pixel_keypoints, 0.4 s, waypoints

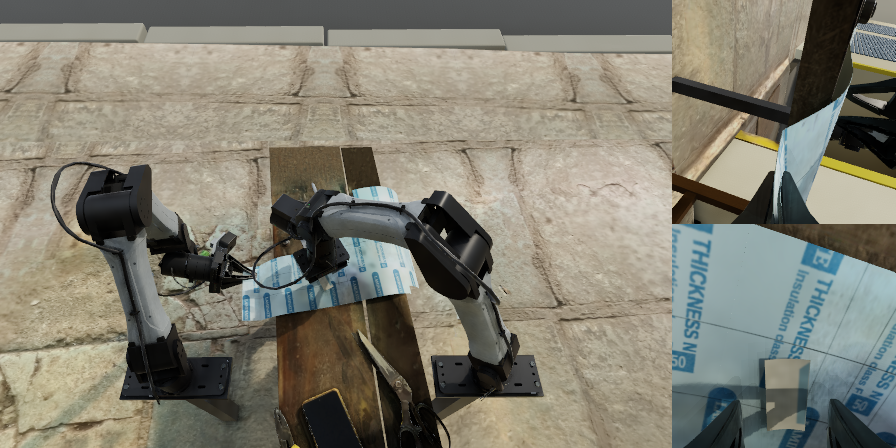R -31 111 923, -1 53 85, 88 -40 26, 43. L -199 121 968, 96 18 20, 27 -65 -71, 3. Camera 873, 0 -53 -85

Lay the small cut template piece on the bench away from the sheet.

R487542513478588513501573510 L363565500416574502415580497
